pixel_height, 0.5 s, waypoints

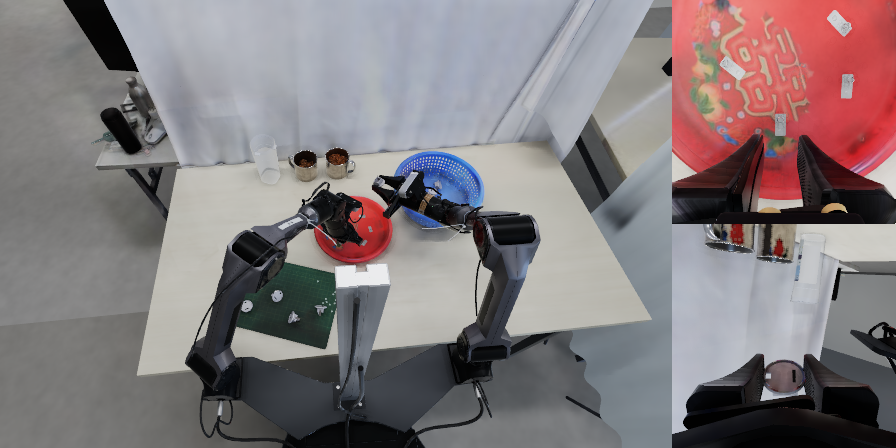R 122 773 619, -80 13 59, -58 11 -81, 33. L 13 920 533, 12 98 16, 81 -1 -58, 28. Camera 972, 0 85 53, 100 0 0

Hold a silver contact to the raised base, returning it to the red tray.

R380184199500500500467 L342238031500500500501
